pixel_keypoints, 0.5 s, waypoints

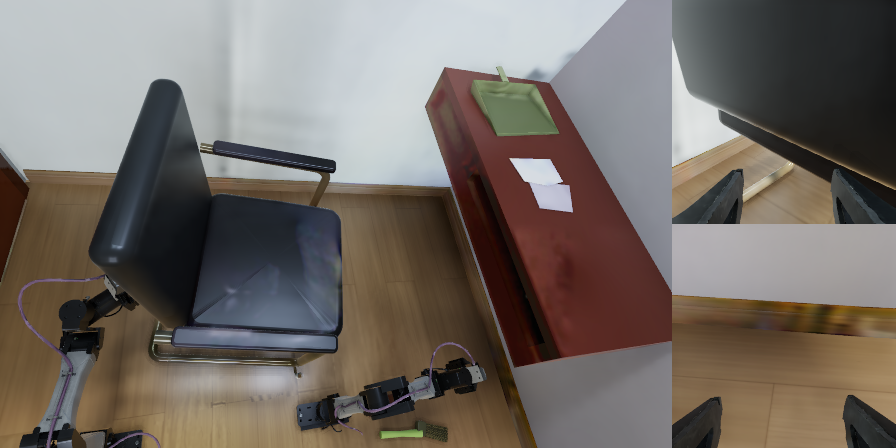R 505 558 1325, 79 8 60, 24 87 -43, 63. L -531 144 998, 73 -55 40, 67 71 -23, 46. Camera 1460, 26 -48 -84

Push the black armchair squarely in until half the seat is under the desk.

R615731500630707498637737502 L270618498319591499308567498
